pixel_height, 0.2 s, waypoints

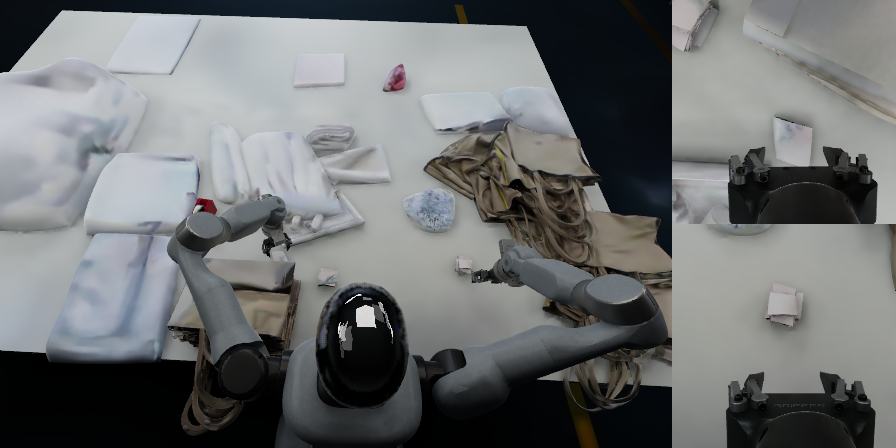R 543 1201 549, 2 97 25, 100 -1 -3, 68. L -210 1300 712, -1 100 0, -91 -1 -41, 71. Camera 1343, 1 84 55, 100 -2 0

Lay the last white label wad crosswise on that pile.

R482281142500500500501 L279254035500500500499
